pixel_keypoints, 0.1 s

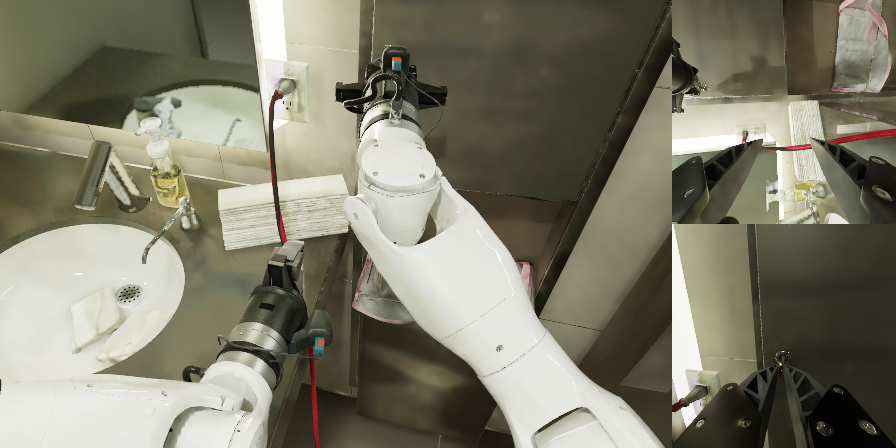R 76 -235 724, 6 -72 70, 100 5 -3, 3. L -56 55 734, 24 -55 80, -5 82 58, 61. Camera 712, 0 -70 -72

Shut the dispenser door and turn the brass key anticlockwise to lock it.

R553316520548249518561250517 L433642500462589502462521498
